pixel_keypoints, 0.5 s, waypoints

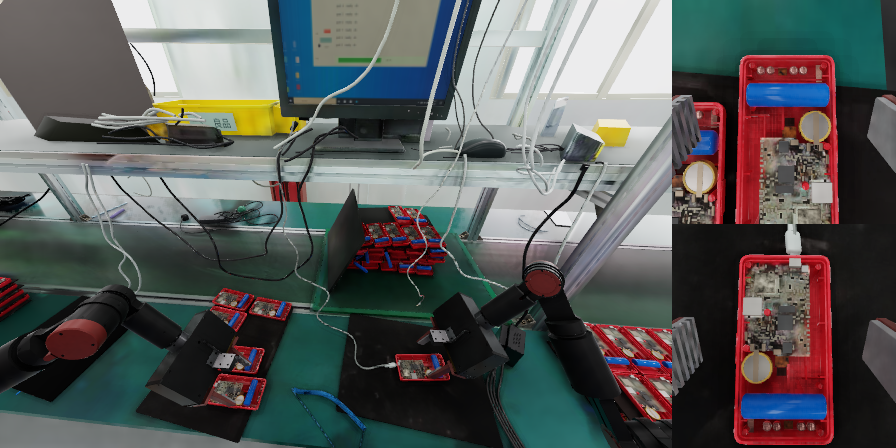R 220 316 544, -50 73 47, -1 -55 83, 70. L -217 344 502, 50 75 44, -10 55 -83, 70. Base. Camera 629, 0 -84 -55

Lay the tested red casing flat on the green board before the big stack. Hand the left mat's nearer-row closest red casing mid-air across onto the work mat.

R625671537595737536583679531 L370696496397772513414709501 B500500500
